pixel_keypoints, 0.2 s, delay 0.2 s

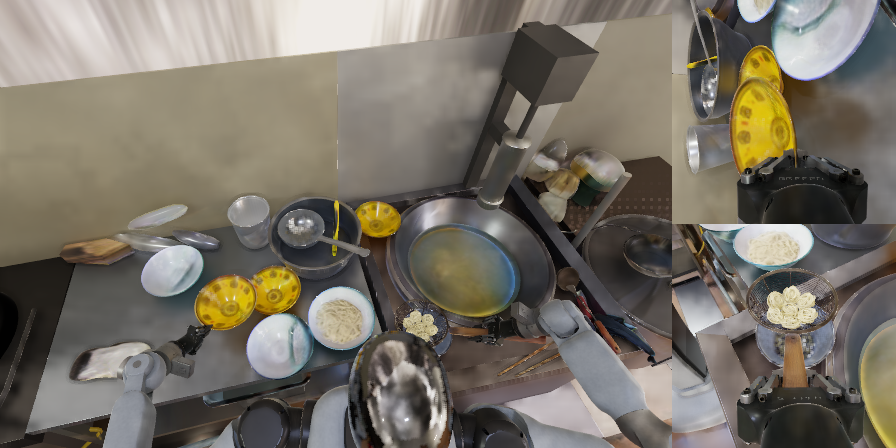R 441 366 1144, -54 38 75, 33 -73 60, 27. L -415 342 1157, 24 -12 96, -21 96 17, 4. Camera 1267, -1 -63 -77

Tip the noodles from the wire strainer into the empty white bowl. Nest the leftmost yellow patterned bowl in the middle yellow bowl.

R642647484611662490612653476 L377648544402635533403630534
